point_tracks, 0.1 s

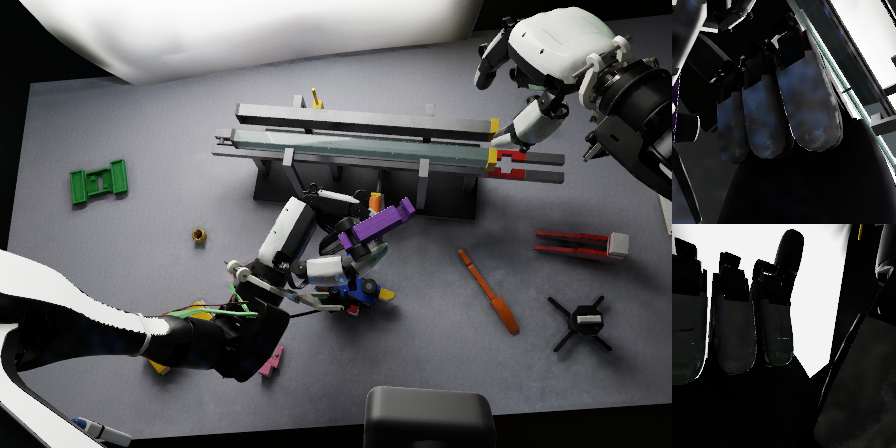R 189 -137 680, -82 30 50, 21 95 -23, 58, tips 46 115 71, 50 33 78, 23 76 8, 36 74 -7, 49 74 -22. L 54 15 684, 81 -15 -57, 2 -96 28, 10, tips 27 -97 61, 26 -60 64, 13 -81 3, 28 -79 -10, 44 -78 -23. Camera 852, -11 -29 -95
0: (602.0, 63.2, 0.620)
1: (486.8, 78.2, 0.689)
2: (504.9, 138.0, 0.671)
3: (0.046, 0.115, 0.071)
4: (0.050, 0.033, 0.078)
5: (0.023, 0.076, 0.008)
6: (0.036, 0.074, -0.007)
7: (0.049, 0.074, -0.022)
10: (303.2, 249.4, 0.753)
11: (381.3, 224.8, 0.689)
12: (381.3, 249.0, 0.680)
13: (0.027, -0.097, 0.061)
14: (0.026, -0.060, 0.064)
15: (0.013, -0.081, 0.003)
16: (0.028, -0.079, -0.010)
17: (0.044, -0.078, -0.023)

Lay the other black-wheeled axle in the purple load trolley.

0: (609.8, 59.1, 0.647)
1: (498.5, 72.6, 0.719)
2: (517.4, 134.3, 0.699)
3: (0.047, 0.114, 0.071)
4: (0.050, 0.034, 0.078)
10: (303.1, 249.4, 0.753)
11: (381.2, 228.8, 0.687)
12: (381.2, 245.0, 0.682)
